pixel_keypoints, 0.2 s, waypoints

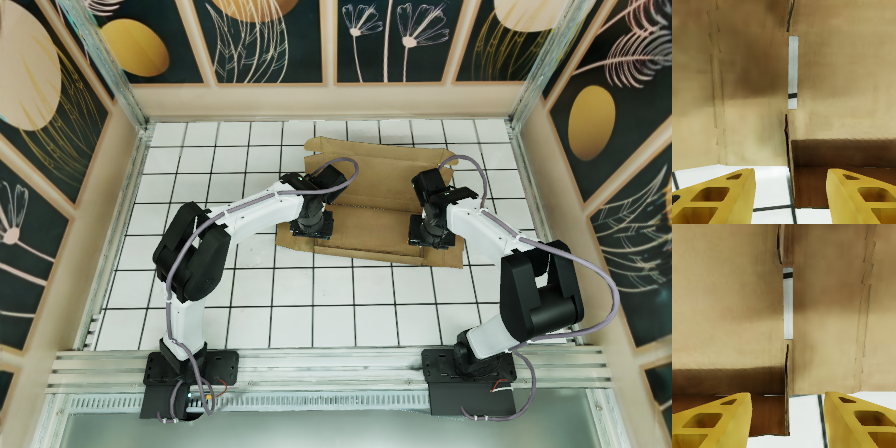R 218 40 996, 3 30 95, 99 11 -6, 36. L -54 18 1010, 3 29 96, 99 10 -6, 34. Camera 963, 0 -49 -87

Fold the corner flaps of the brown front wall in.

R630503497597515499629522502 L432469501467488488442490506
